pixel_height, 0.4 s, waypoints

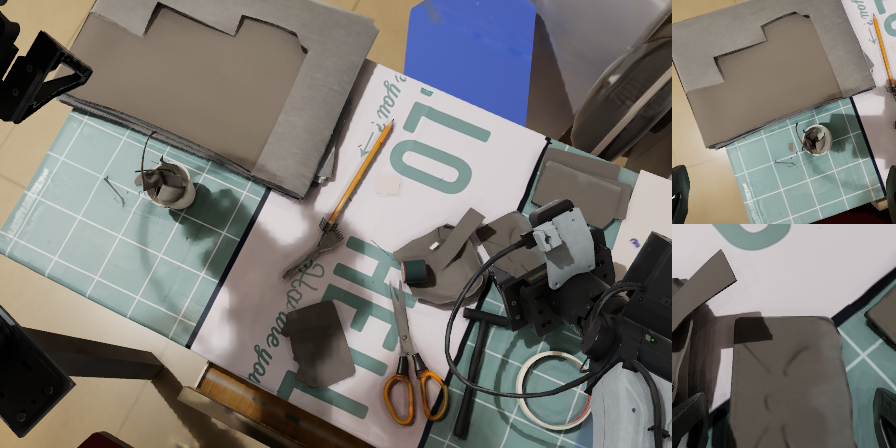R 221 804 151, -33 74 59, 88 2 47, 84. L -239 508 276, 34 87 34, 72 -1 -70, 98. Camera 826, 0 97 23, 100 0 0

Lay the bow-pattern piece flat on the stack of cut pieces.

R526261012501502500501
